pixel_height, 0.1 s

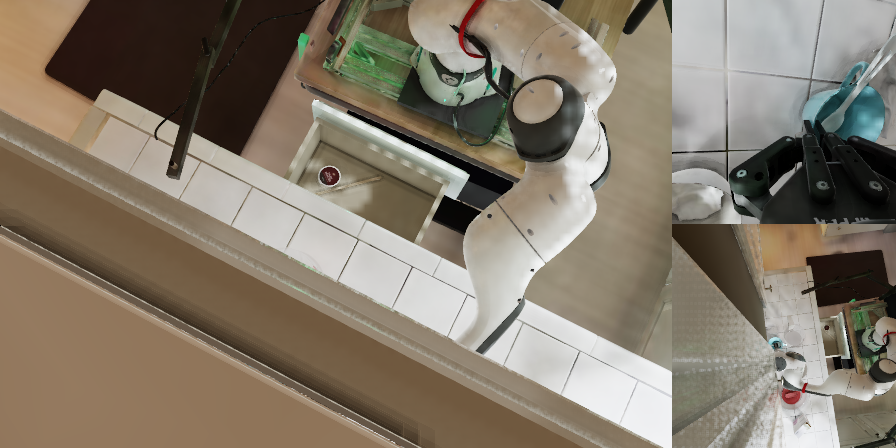R -71 1458 62, -22 97 8, -91 -23 33, 7. Camera 1516, 0 98 22, 100 0 0

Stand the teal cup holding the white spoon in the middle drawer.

R295375094500500499493
